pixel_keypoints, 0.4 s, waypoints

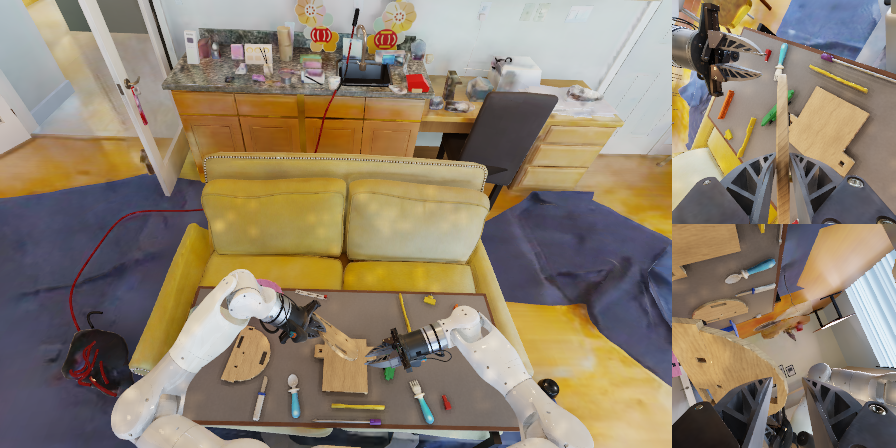R 101 379 998, -95 32 2, 13 44 -89, 23. L -44 306 995, 62 51 60, -69 72 10, 9. Camera 1451, 3 -67 -74

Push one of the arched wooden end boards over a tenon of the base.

R575678500534687504537709496 L469639503492667505497661506
